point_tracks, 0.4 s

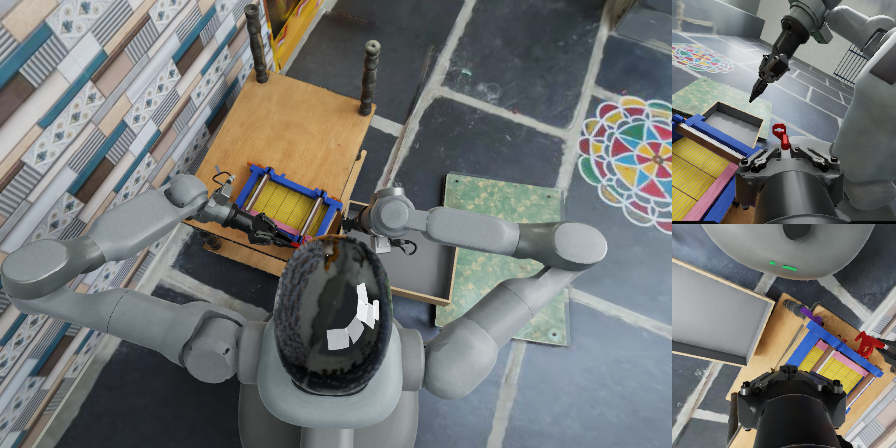R 26 9 1123, -32 9 94, -94 9 -33, 0. L -119 55 1081, 84 43 33, -9 71 -70, 13. Camera 1533, 2 -36 -93
0: (361.7, 223.2, 1.010)
1: (348.7, 226.9, 1.126)
2: (342.1, 227.5, 1.120)
10: (251.5, 225.3, 1.041)
11: (290.9, 248.9, 1.070)
12: (292.9, 240.0, 1.093)

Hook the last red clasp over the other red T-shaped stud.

0: (341.3, 228.2, 1.030)
1: (330.6, 229.6, 1.147)
2: (324.0, 230.3, 1.140)
10: (249.7, 238.1, 1.058)
11: (291.9, 254.9, 1.076)
12: (292.8, 249.9, 1.092)
